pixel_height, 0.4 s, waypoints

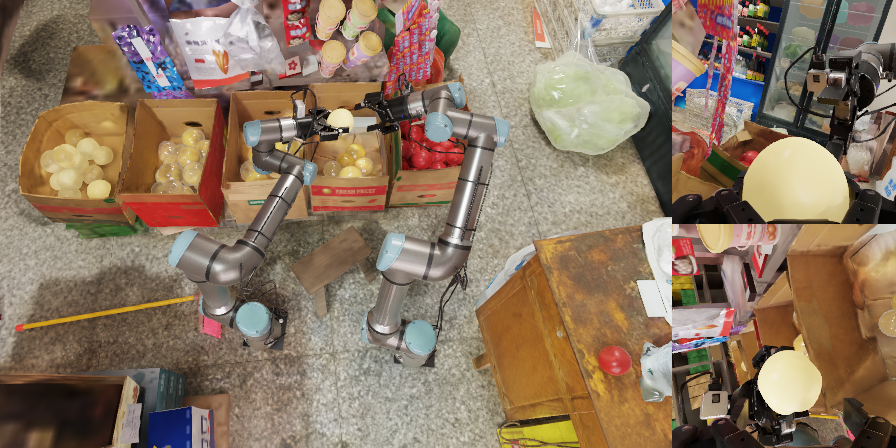R 79 1159 899, -86 49 11, 46 86 -24, 88. L 26 1196 916, 94 18 28, 32 -24 -92, 81. Camera 1596, 0 91 42, 100 0 0

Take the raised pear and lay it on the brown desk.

R336124393500500503499 L344122399500500500463
